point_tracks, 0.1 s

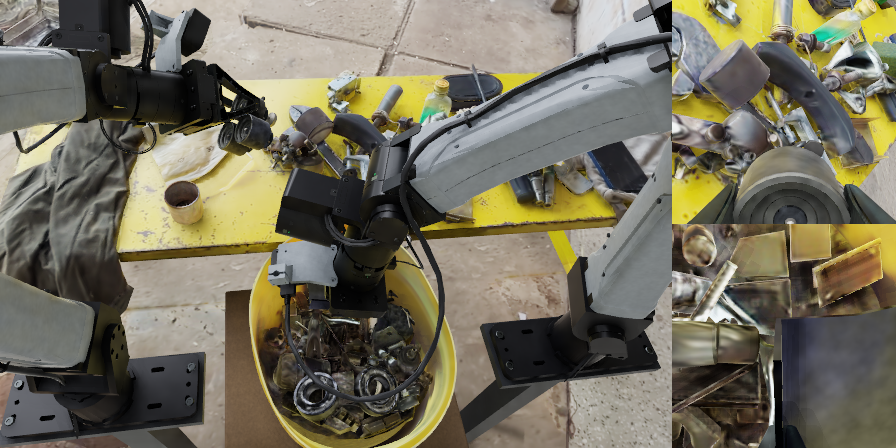R 8 103 619, -19 57 80, -3 -82 58, 2. L -122 -151 604, 71 -9 70, 70 -5 -71, 38. Camera 567, 6 -57 -82
0: (364.3, 255.7, 0.523)
1: (342.7, 310.7, 0.613)
2: (342.1, 295.3, 0.625)
10: (148.2, 96.2, 0.519)
11: (253.8, 100.7, 0.583)
12: (228.6, 111.0, 0.624)

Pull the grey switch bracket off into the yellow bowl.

0: (362.7, 255.5, 0.522)
1: (341.2, 309.9, 0.612)
2: (340.6, 295.9, 0.623)
10: (149.8, 93.7, 0.520)
11: (247.5, 100.8, 0.595)
12: (239.0, 104.6, 0.610)
